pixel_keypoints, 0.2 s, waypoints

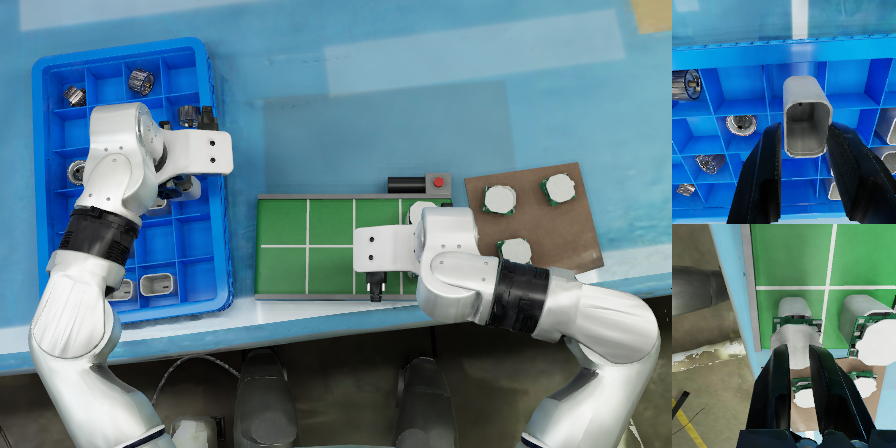R 112 47 765, 4 19 98, 2 -98 19, 13. L -197 -52 781, 3 20 98, 9 98 -20, 27. Camera 859, -3 -19 -98

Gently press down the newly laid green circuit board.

R603537506592580505592545504 L309390495341457498339413495
